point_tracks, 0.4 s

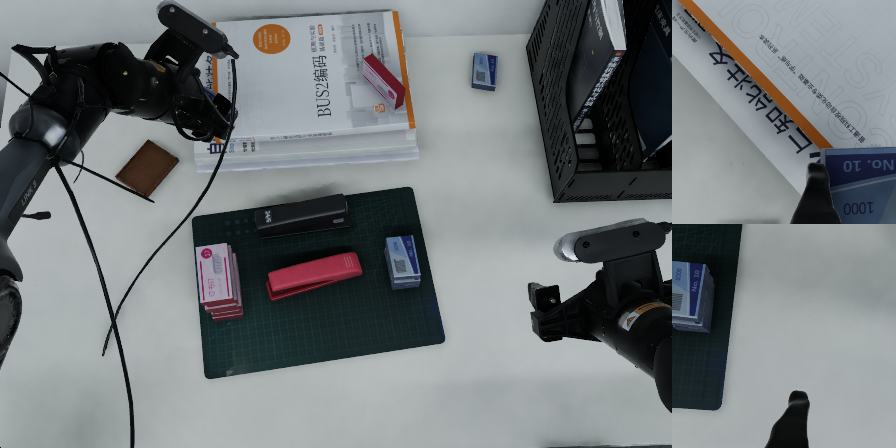R 246 64 717, -13 -19 97, 98 -19 9, 74. L -153 -143 835, 28 -7 96, 79 58 -19, 53. Camera 854, 0 -38 -93
0: (638.2, 325.3, 0.600)
1: (530.8, 295.5, 0.712)
2: (616.7, 277.1, 0.721)
10: (156.4, 94.8, 0.720)
11: (232.5, 122.2, 0.828)
12: (186.5, 89.4, 0.842)

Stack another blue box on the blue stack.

0: (654.0, 333.8, 0.595)
1: (551.2, 290.1, 0.709)
2: (640.1, 281.9, 0.712)
10: (200.7, 115.6, 0.710)
11: (275.0, 145.4, 0.813)
12: (237.9, 108.4, 0.829)
